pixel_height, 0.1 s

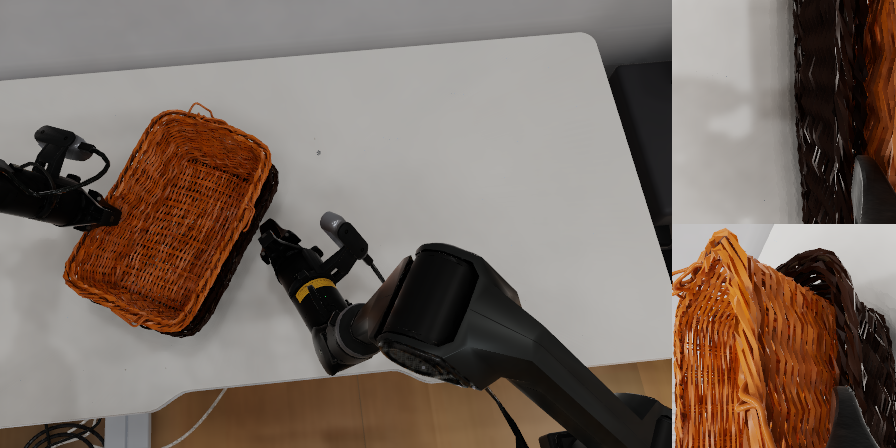R -84 842 326, -43 43 79, 47 86 -21, 31. L -320 823 349, 41 90 18, 86 -32 -39, 13. Camera 949, 0 93 38, 100 0 0

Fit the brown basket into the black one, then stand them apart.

R276234107500500500499 L108214126500500500487
